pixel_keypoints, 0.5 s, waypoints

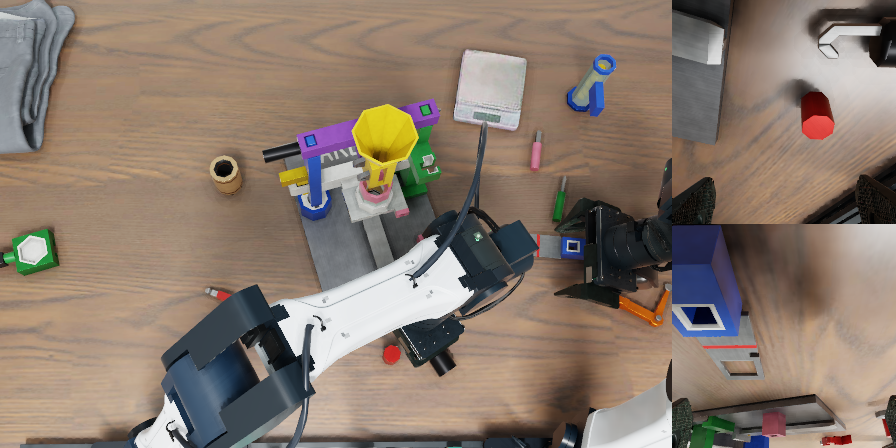R 313 51 899, -49 23 84, -11 94 -32, 90. L 78 129 828, -19 38 90, 54 81 -23, 64. Camera 925, 0 -33 -95

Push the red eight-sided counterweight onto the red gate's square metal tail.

R803529500726497501726617499 L601628520587713512552636515
